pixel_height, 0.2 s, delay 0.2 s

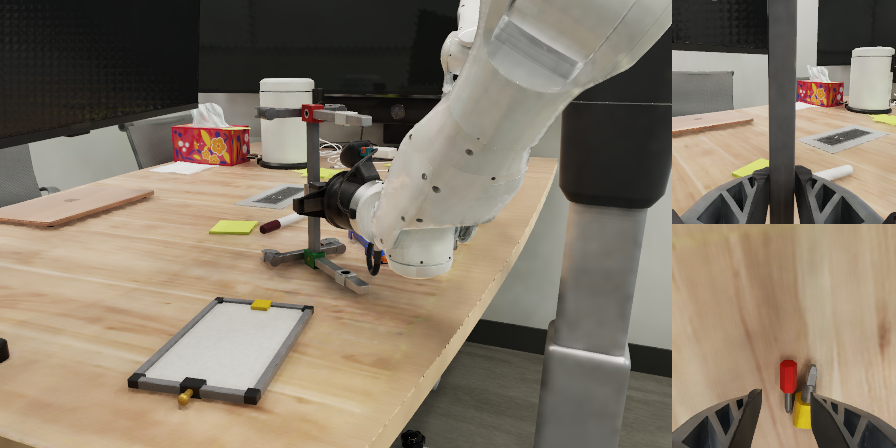R 199 222 1060, -18 98 10, -53 -1 -85, 26. L -33 174 797, -49 0 87, 87 0 49, 11. Camera 294, 0 27 96, 100 0 0

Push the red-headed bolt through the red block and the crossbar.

R434195050501500499499 L314190120500500500489
